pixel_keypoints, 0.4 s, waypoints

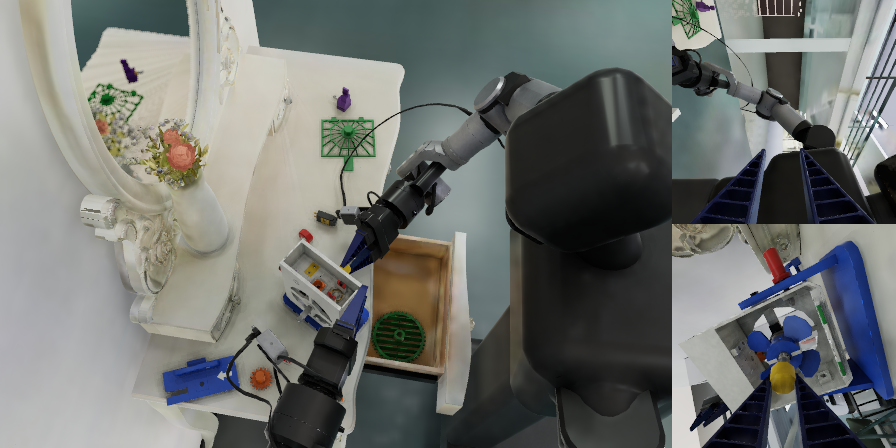R 20 90 1131, -68 64 -37, 27 68 68, 24. L 37 105 802, 35 -81 46, 0 -49 -87, 36. Camera 1124, 0 -49 -87

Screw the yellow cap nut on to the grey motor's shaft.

R545512497506564504509572490 L496721500526595497524618502
